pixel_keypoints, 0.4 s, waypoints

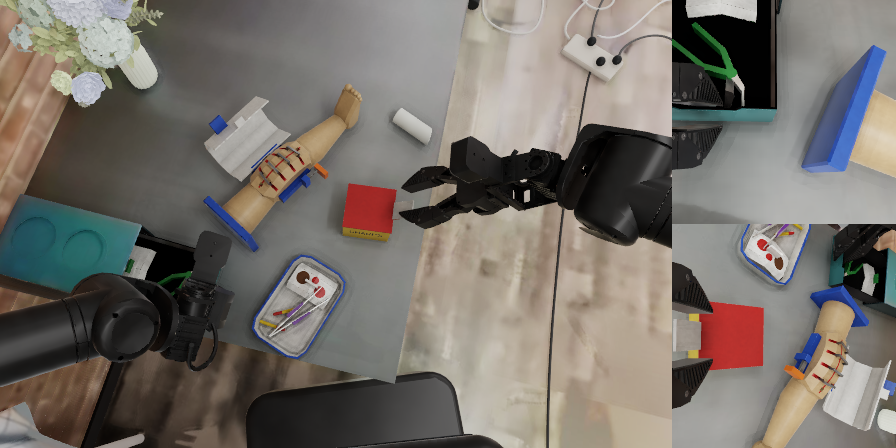R 130 -40 824, -64 14 76, 14 -95 29, 44. L -235 125 868, -21 1 98, 93 33 19, 18. Camera 901, 0 -29 -96

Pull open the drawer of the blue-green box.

R631446500571494499575439501 L385620497395610497379602498
